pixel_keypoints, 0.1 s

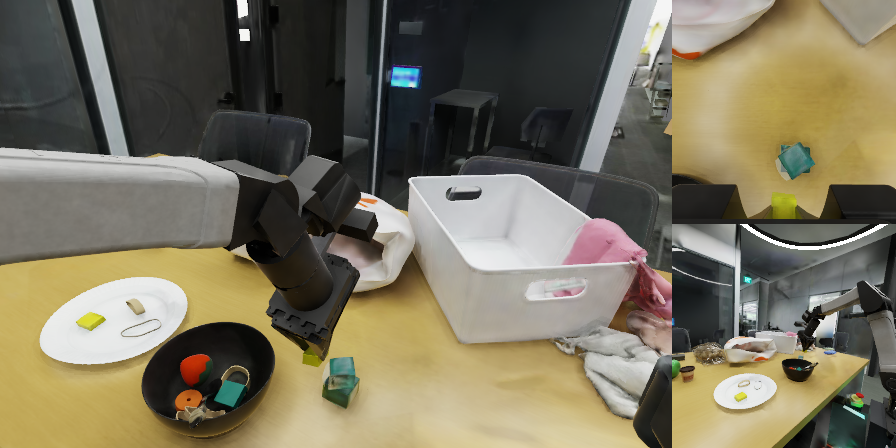R -27 157 493, 26 58 78, 86 23 -45, 17. Camera 483, 1 -89 -46

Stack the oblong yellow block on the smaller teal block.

R465637517492685507504695522
